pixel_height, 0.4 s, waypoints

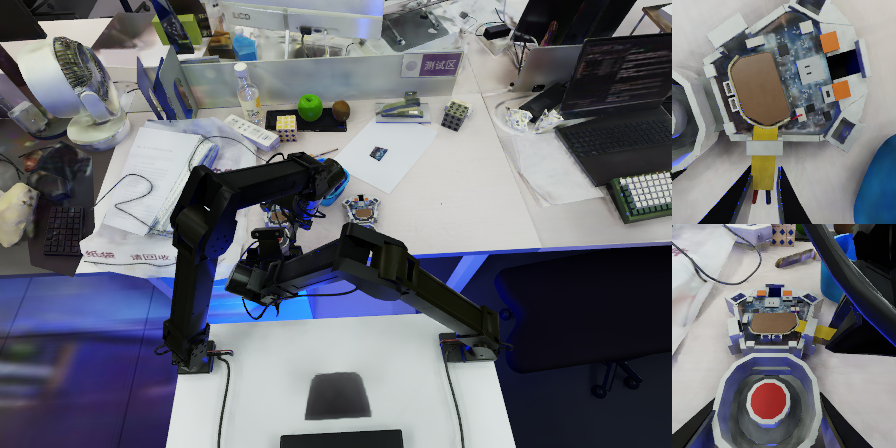R -167 813 440, -1 38 92, 100 -2 2, 62. L -113 800 498, -28 94 18, 30 -10 95, 13. Camera 830, -2 85 52, 100 2 0

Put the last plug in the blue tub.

R275244013495497502459 L314223033499508487487
